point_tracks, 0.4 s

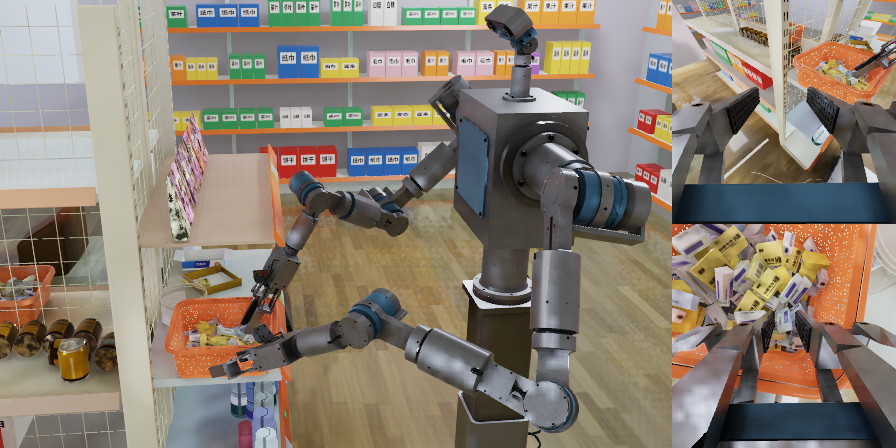R -212 242 1774, -48 83 28, -31 -47 83, 28. L -208 269 1413, -67 28 68, 63 -26 73, 63. Base. Camera 886, 0 -94 -34
0: (271.0, 284.3, 1.740)
1: (250.4, 330.2, 1.754)
2: (246.2, 318.7, 1.794)
10: (265.9, 354.2, 1.331)
11: (243.5, 355.7, 1.443)
12: (211.7, 373.0, 1.383)
base: (0.000, 0.000, 0.000)

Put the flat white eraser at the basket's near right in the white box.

0: (271.0, 284.3, 1.740)
1: (250.6, 329.8, 1.756)
2: (246.7, 319.5, 1.792)
10: (266.0, 354.2, 1.331)
11: (243.4, 355.8, 1.443)
12: (211.9, 373.0, 1.383)
